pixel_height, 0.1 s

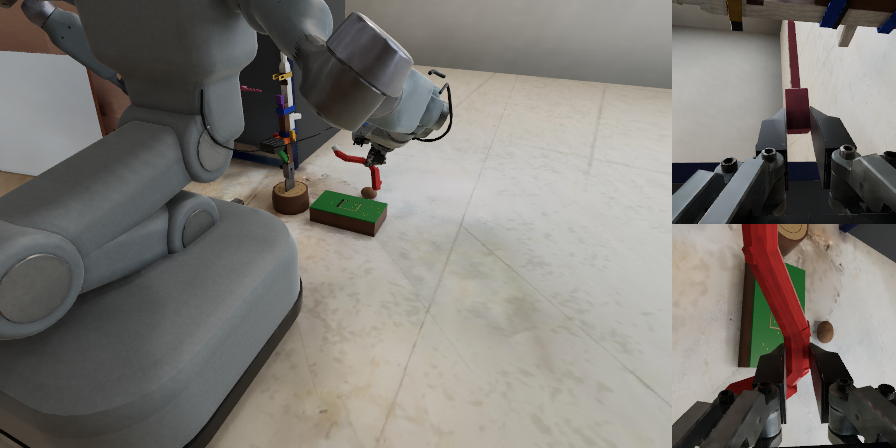R 86 452 973, -25 71 66, 26 -60 75, 16. L -309 348 1305, 95 12 29, -8 98 -16, 15. Camera 755, 0 56 83, 100 0 0

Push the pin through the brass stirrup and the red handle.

R359156316504496503484 L243082428507502498485
